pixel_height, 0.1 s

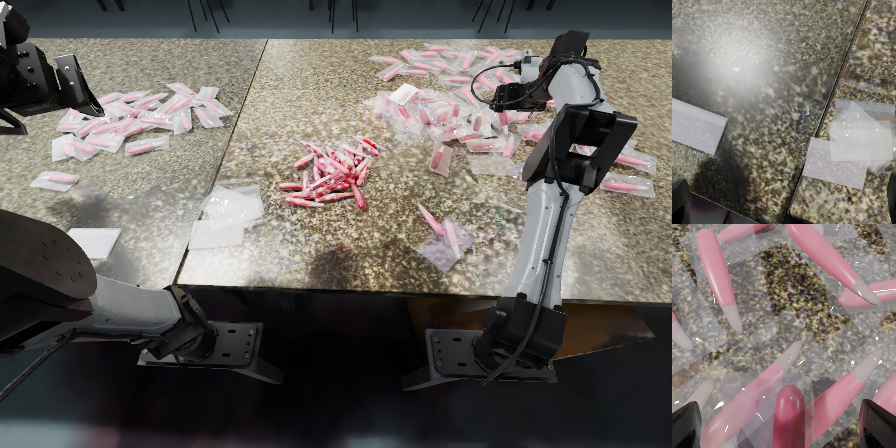R 478 479 722, -1 72 70, 100 0 1, 78. L -393 234 338, -17 87 47, 93 -1 36, 98. Camera 548, -1 83 55, 100 2 0

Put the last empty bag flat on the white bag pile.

R506108057497501500501 L056116314500500500501
